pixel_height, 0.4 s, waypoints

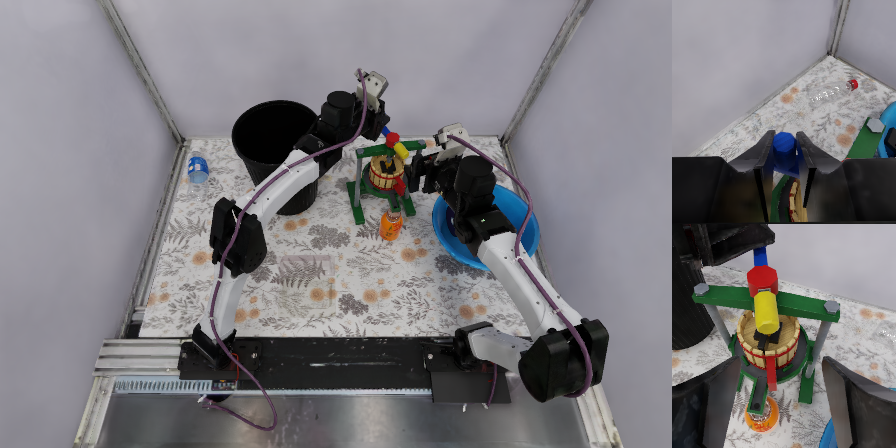R 193 651 553, -35 17 92, 94 0 35, 69. L 114 638 698, 69 11 72, 72 0 -69, 18. Camera 961, -1 86 51, 100 1 0

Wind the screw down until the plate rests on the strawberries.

R420163310500500500501 L388114323501499500482
